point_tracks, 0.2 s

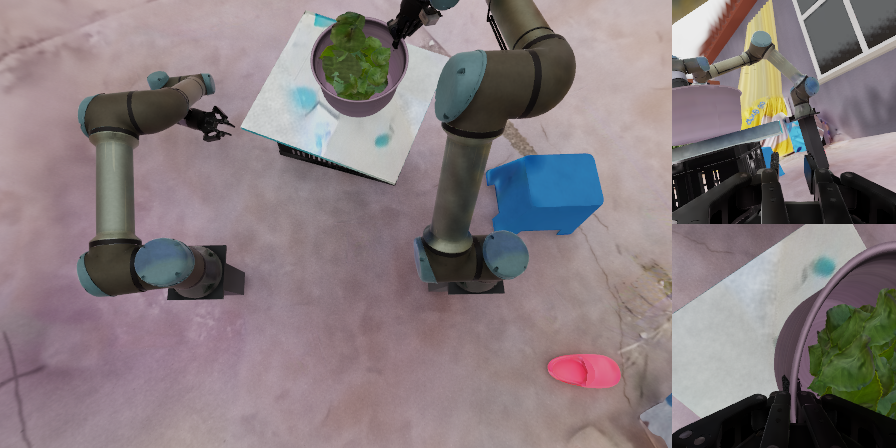R 190 -568 1136, -23 38 90, -86 35 -37, 4. L -390 -344 1315, 89 33 -32, -34 94 4, 29. Camera 1465, 0 -25 -97
0: (412.5, 8.9, 1.029)
1: (399.3, 43.0, 1.141)
2: (393.3, 44.2, 1.132)
10: (203.6, 121.5, 1.353)
11: (226.8, 135.9, 1.316)
12: (231.2, 123.2, 1.314)

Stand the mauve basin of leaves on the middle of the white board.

0: (407.9, 9.8, 1.037)
1: (394.7, 43.8, 1.148)
2: (389.6, 44.8, 1.140)
10: (203.6, 121.5, 1.353)
11: (226.9, 135.9, 1.316)
12: (231.3, 123.2, 1.314)
